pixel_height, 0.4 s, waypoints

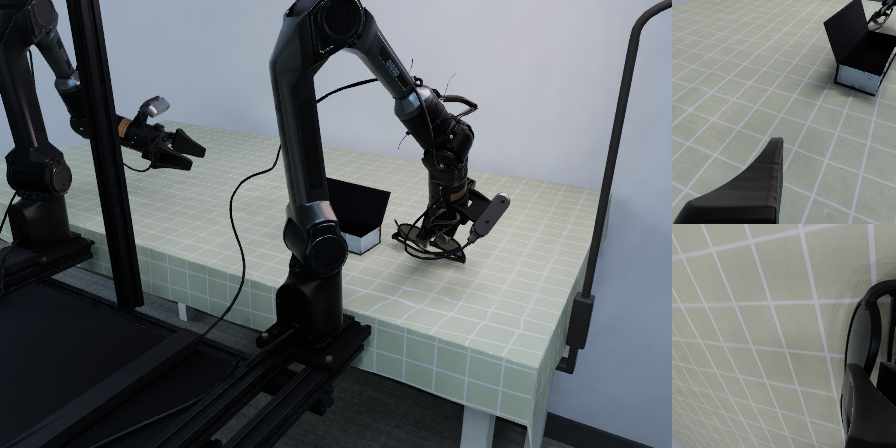R 187 408 909, 12 84 53, -63 48 -61, 9. L -294 340 1155, 93 35 -8, -8 -1 -100, 85. Camera 462, 0 39 92, 100 0 0

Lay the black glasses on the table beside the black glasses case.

R447242044498502500495 L193157121500500500501
